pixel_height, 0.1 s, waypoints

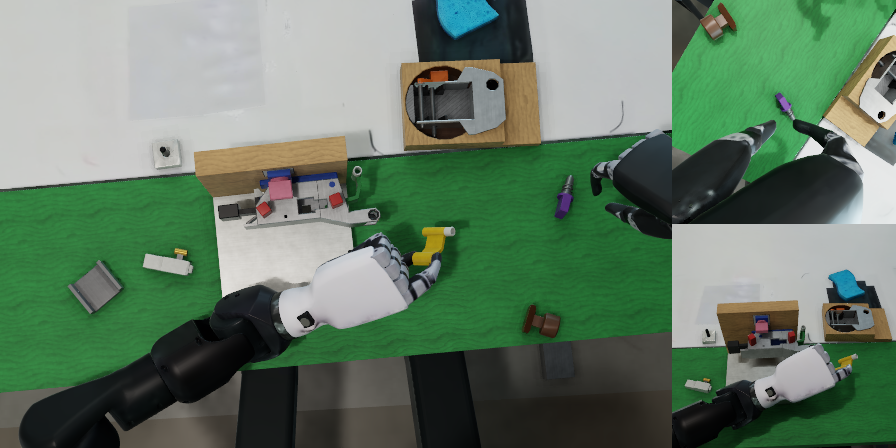R 307 1077 168, -26 97 0, -62 -17 77, 16, tips 7 99 171, 8 135 185, -6 94 121, -25 98 124, -43 98 120. L 104 1104 103, 67 53 52, 66 -74 -9, 27, tips 5 115 163, 5 166 168, 14 113 108, 34 116 106, 51 119 104. Camera 1218, 0 99 13, 100 0 0

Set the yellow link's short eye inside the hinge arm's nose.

R604199144500500500505t500501499i500498499l500500500 L421258105499499500473t500500500i500500500
